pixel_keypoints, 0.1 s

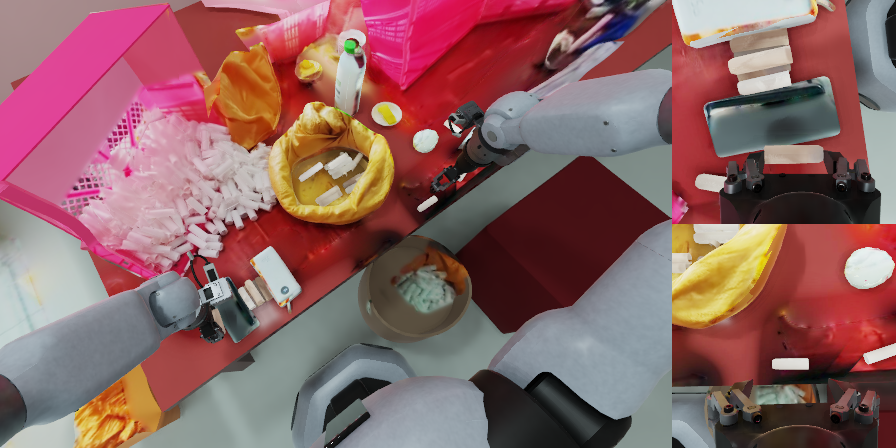R 280 -105 861, -10 25 96, 82 -53 22, 85. L -297 246 827, -4 39 92, 44 83 -34, 64. Camera 907, 0 -39 -92

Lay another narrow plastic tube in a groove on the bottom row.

R628411500591456499622424501 L385601506412626513398592506
